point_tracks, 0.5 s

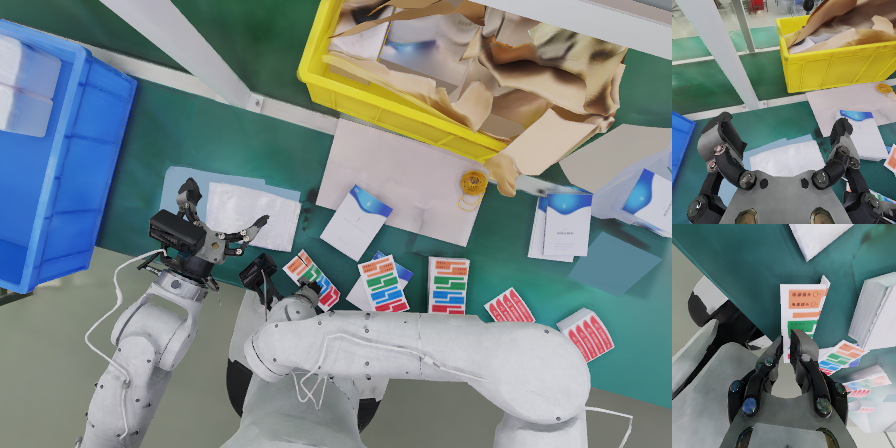R -68 144 745, 1 -11 99, 73 -68 -9, 8. L -174 -47 575, 42 -89 19, 90 44 4, 120. Camera 782, -1 10 -100
0: (298.2, 310.1, 0.626)
1: (300.2, 294.4, 0.746)
2: (309.5, 285.7, 0.744)
10: (197.0, 260.5, 0.551)
11: (270.4, 214.2, 0.578)
12: (194.5, 177.5, 0.572)

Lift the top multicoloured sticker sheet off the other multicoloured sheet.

0: (296.8, 309.1, 0.649)
1: (299.5, 293.8, 0.769)
2: (307.6, 286.3, 0.767)
